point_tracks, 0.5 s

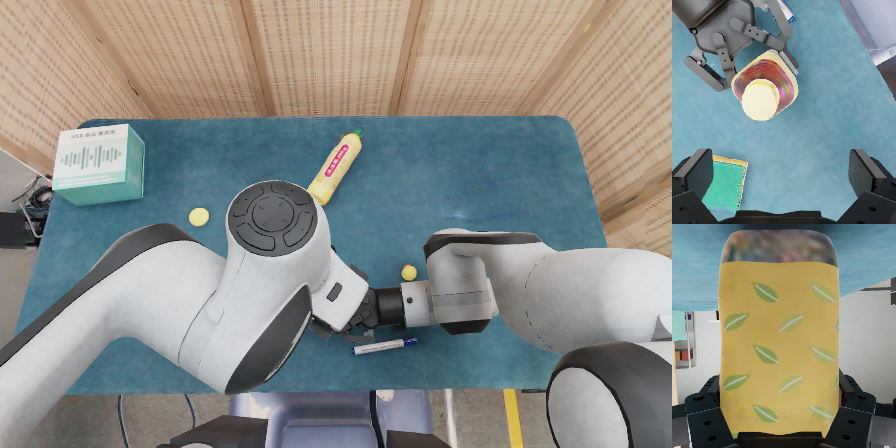R -17 183 769, -98 13 14, 6 92 -38, 58. L -51 112 594, -1 36 93, -56 77 -30, 85. Camera 876, 0 -35 -94
0: (385.5, 306.6, 0.752)
1: (326.5, 293.4, 0.784)
2: (328.6, 331.6, 0.754)
10: (297.3, 276.7, 0.482)
11: (284.3, 321.7, 0.578)
12: (322.6, 267.2, 0.610)

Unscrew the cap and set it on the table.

0: (383.9, 303.2, 0.749)
1: (324.9, 297.8, 0.769)
2: (325.6, 316.8, 0.755)
10: (317.0, 274.9, 0.488)
11: (299.5, 318.2, 0.585)
12: (340.0, 266.8, 0.615)
